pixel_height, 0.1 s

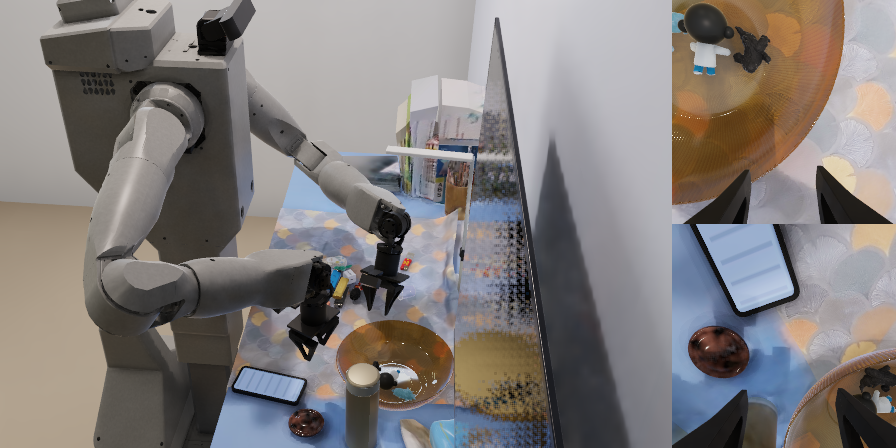R -47 1166 1219, 1 100 0, 59 0 81, 55. L 102 1190 1381, -16 92 -36, -89 2 46, 40. Camera 1304, 0 56 83, 100 0 0

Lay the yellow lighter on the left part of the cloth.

R315348138500500500501 L358283112503490500501
